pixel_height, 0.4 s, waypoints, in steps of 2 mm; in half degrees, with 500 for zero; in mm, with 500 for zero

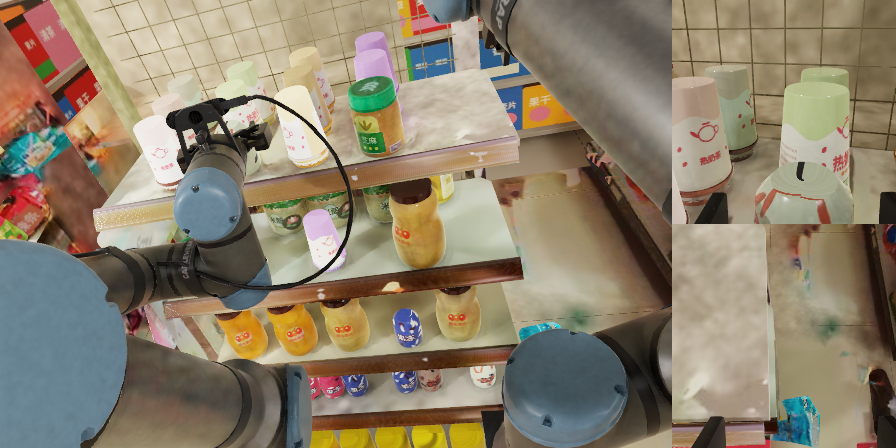R 216 294 648, 5 88 47, 100 -2 -8, 88. L -276 344 723, -16 17 97, 99 0 16, 88. Camera 1231, -15 62 77, 97 24 0

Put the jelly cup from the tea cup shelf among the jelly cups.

L229132443500502500500
